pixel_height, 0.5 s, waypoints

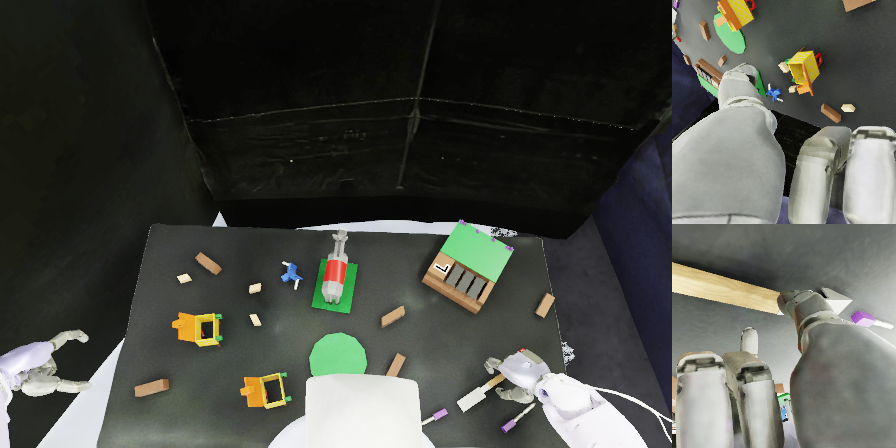R 420 1241 218, -16 99 -4, 22 -1 -97, 35, tips -41 -82 196, -39 -123 195, -18 -81 94, 4 -77 91, 19 -89 78. L -517 990 197, 48 88 -5, -39 26 88, 95, tips -59 50 196, -60 162 193, -19 77 97, 5 76 97, 19 85 80. Camera 1285, 1 88 48, 100 -1 0

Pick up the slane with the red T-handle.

R493383019500500500501 L079368295500500500500
